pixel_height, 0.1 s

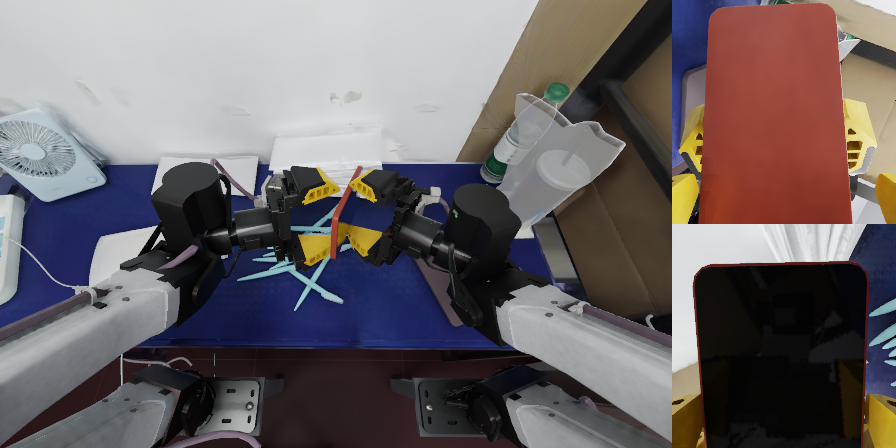R 31 393 230, -81 21 54, -4 91 -42, 84. L -10 372 204, 95 17 27, 5 -92 39, 94. Camera 540, 0 89 46, 100 0 0

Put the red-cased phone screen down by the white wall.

R355206154502499501487 L334219161496499500500
